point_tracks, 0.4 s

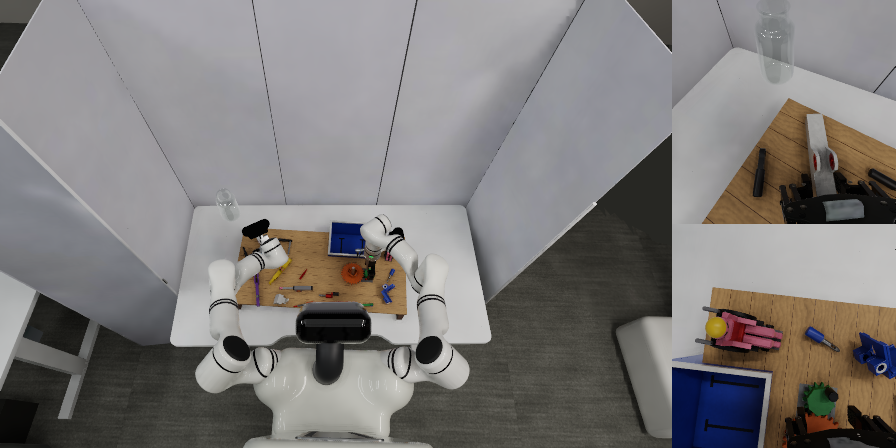R 121 168 1465, -1 49 87, 9 87 -49, 53. L -277 93 1542, -26 3 96, 87 -42 25, 34. Camera 1510, 2 -48 -87
0: (371.8, 255.9, 1.361)
1: (367.6, 260.5, 1.483)
2: (370.1, 278.9, 1.447)
10: (267.5, 248.9, 1.426)
11: (270.8, 244.9, 1.548)
12: (258.2, 251.0, 1.535)

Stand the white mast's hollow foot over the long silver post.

10: (267.8, 249.0, 1.431)
11: (269.6, 245.7, 1.552)
12: (260.2, 250.2, 1.542)
